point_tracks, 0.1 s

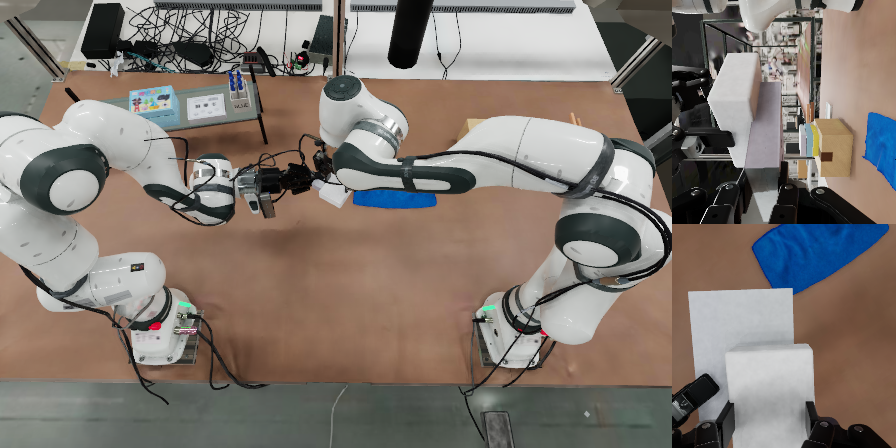R 5 -106 983, -2 41 91, 84 50 -20, 59. L -45 -132 1035, 100 -7 6, -2 41 91, 25. Camera 1159, 2 -40 -91
0: (339.1, 160.1, 0.873)
1: (325.5, 178.2, 0.991)
2: (350.0, 192.1, 0.975)
10: (278.2, 180.5, 1.028)
11: (320.5, 182.0, 1.055)
12: (320.2, 173.9, 1.014)

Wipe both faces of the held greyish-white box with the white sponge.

0: (348.5, 149.5, 0.891)
1: (340.2, 172.0, 1.004)
2: (352.5, 178.7, 0.996)
10: (278.1, 181.5, 1.028)
11: (320.3, 180.9, 1.043)
12: (320.2, 177.2, 1.025)
